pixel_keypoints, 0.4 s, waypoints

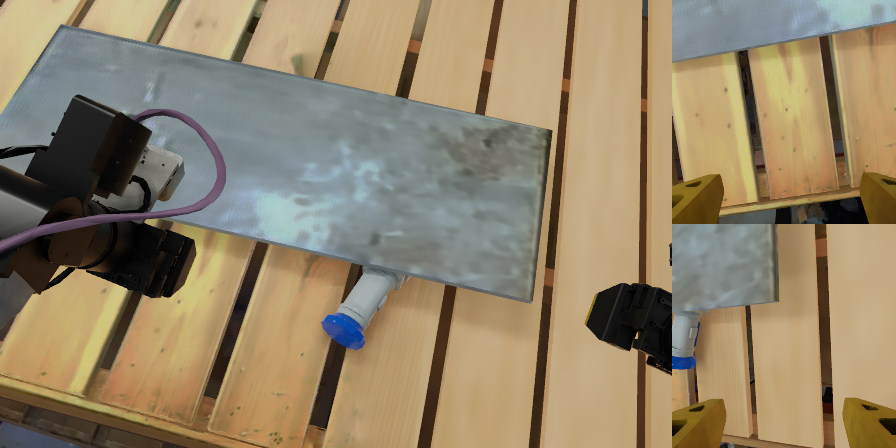R 304 109 698, -24 3 97, 89 41 21, 61. L -202 25 686, 6 12 99, 93 35 -10, 70. Camera 858, 10 -48 -87

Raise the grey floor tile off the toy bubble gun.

R846627734738555643755601679 L406608638468624614399572616
